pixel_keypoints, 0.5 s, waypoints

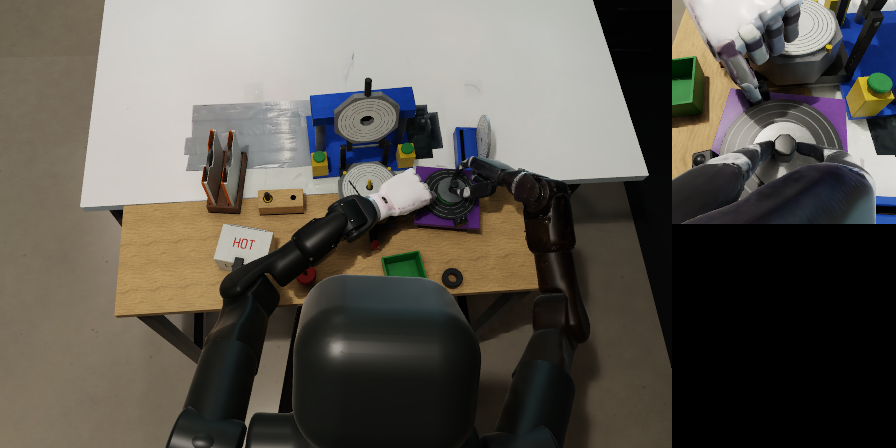R 250 -80 1216, -70 31 64, -3 -92 40, 17, tips -19 88 180, -20 125 190, -27 87 128, -44 92 126, -64 97 121. L 185 -36 1223, 32 22 92, 82 -55 -15, 18, tips -2 106 162, -4 149 168, 13 111 115, 30 104 112, 46 110 111. Camera 1180, 1 -40 -92

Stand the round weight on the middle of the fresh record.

R664421512615460514614447509i500499500 L574453500590471501581479499t500500500i500500500
